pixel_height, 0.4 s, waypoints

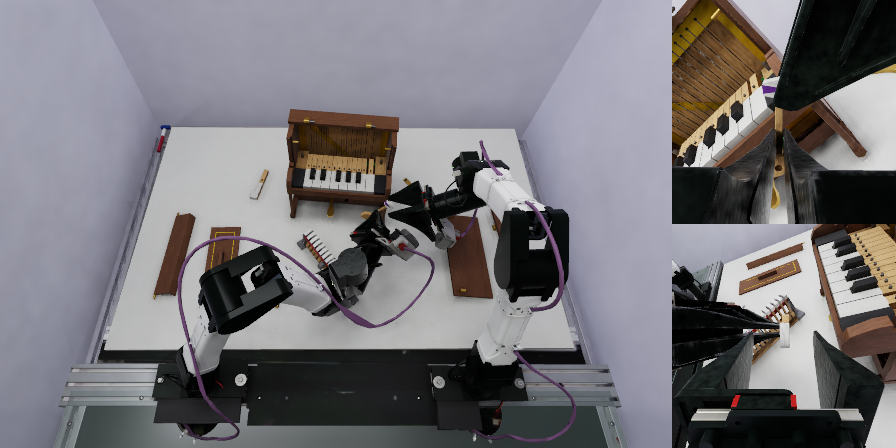R 147 787 512, -87 48 -5, 11 31 94, 59. L 108 801 501, 45 -11 89, 71 65 -28, 4. Camera 971, 1 86 51, 100 -1 0

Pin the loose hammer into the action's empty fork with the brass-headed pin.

R393208182502501500500 L378215171500500500496
